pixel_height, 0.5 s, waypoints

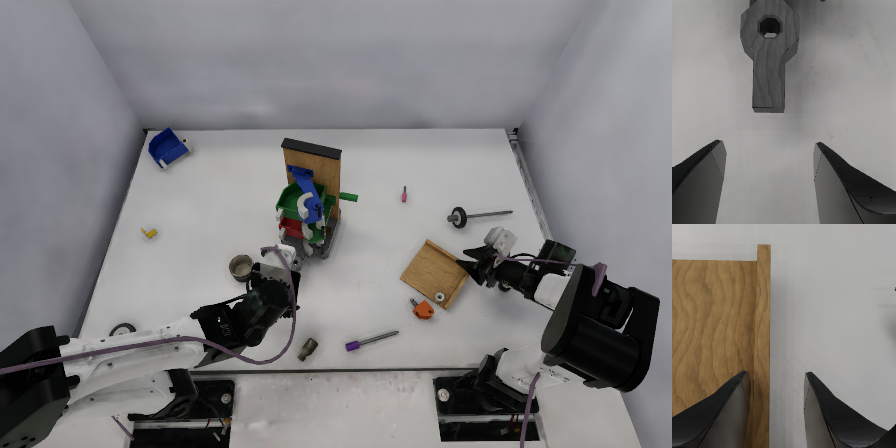R 307 798 405, -72 27 64, 61 -18 77, 27. L -104 779 323, 23 52 82, 96 -1 -26, 44. Camera 852, 1 85 53, 100 -1 0

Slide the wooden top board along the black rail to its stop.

R458257053499498505499 L284285077502500500501
